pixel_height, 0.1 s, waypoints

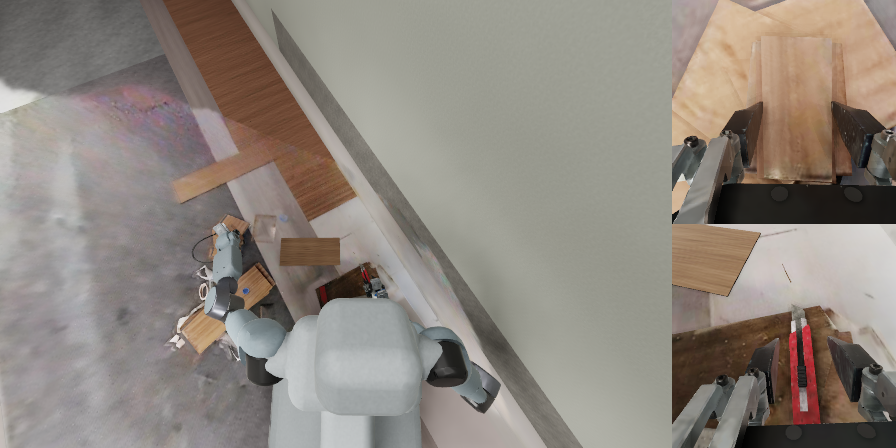R 166 1396 221, -22 70 68, 95 -1 31, 41. L -564 1446 459, -31 87 39, 78 -1 63, 55. Camera 1481, 0 94 34, 100 0 0

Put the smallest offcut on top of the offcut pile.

R368278085500500501501 L231236035500500500489
